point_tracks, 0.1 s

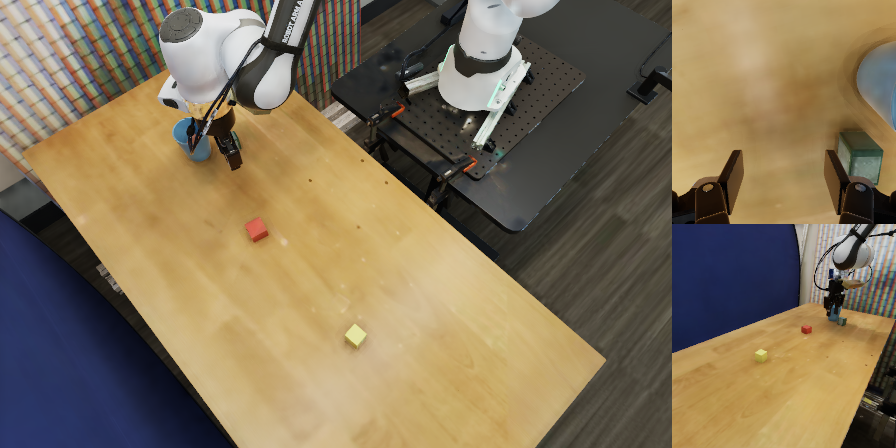R -231 -149 998, 1 45 90, -48 -78 40, 60. Camera 892, 0 -45 -89
0: (216.4, 120.1, 0.890)
1: (237.1, 169.3, 0.982)
2: (222.8, 142.6, 1.014)

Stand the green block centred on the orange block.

0: (215.0, 94.3, 0.922)
1: (234.5, 144.6, 1.013)
2: (220.2, 119.5, 1.044)
